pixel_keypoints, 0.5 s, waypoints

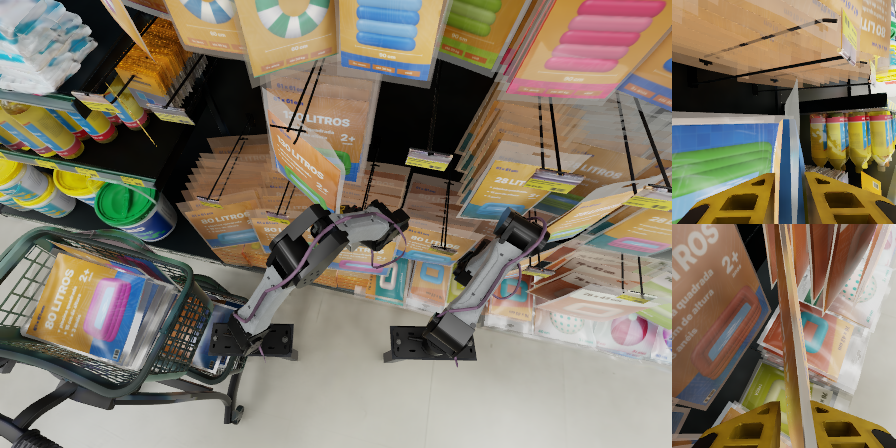R 539 150 1099, 76 6 65, 24 90 -37, 12. L -8 -27 930, -61 -36 70, -72 63 -30, 13. Camera 1736, -1 -42 -91

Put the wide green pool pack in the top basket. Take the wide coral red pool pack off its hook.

R642569497657566496660573500 L525507480494486484499480479
